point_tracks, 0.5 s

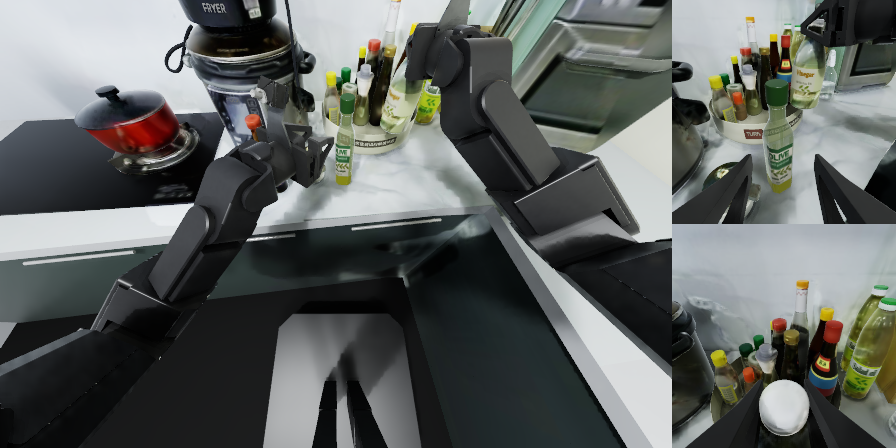R 157 -345 361, -17 -77 61, 99 -14 10, 31. L -32 -158 343, 58 -63 53, 81 51 -29, 49. Base. Camera 424, 0 -50 -87
0: (452.2, 59.0, 0.287)
1: (405.3, 45.0, 0.358)
2: (430.3, 43.9, 0.363)
10: (267.9, 168.4, 0.280)
11: (333.6, 144.8, 0.333)
12: (304.0, 130.6, 0.353)
base: (0.000, 0.000, 0.000)

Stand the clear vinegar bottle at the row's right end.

0: (450.2, 82.6, 0.274)
1: (410.7, 61.3, 0.345)
2: (421.0, 60.6, 0.347)
10: (268.0, 168.4, 0.280)
11: (333.9, 144.9, 0.333)
12: (303.8, 130.4, 0.353)
